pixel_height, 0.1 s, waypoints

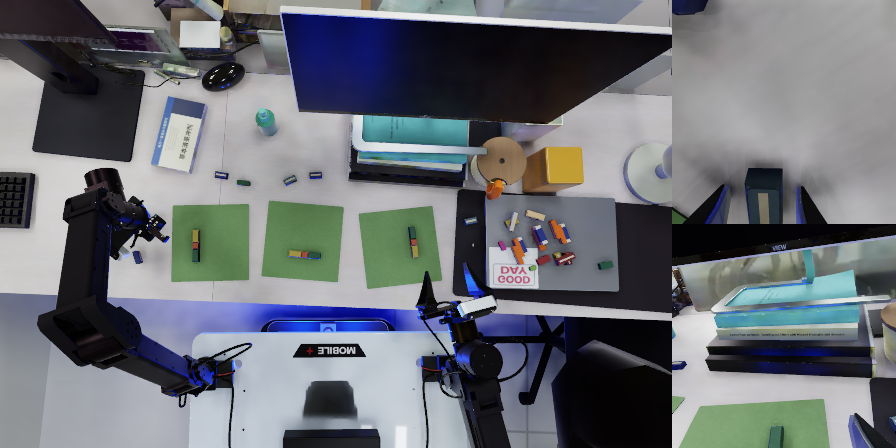R 260 803 -28, -21 8 97, 97 16 19, 88. L -433 945 95, 1 100 -1, -79 1 62, 33. Camera 958, 3 100 9, 100 -3 0

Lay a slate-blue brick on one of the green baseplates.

L153221013501500500467
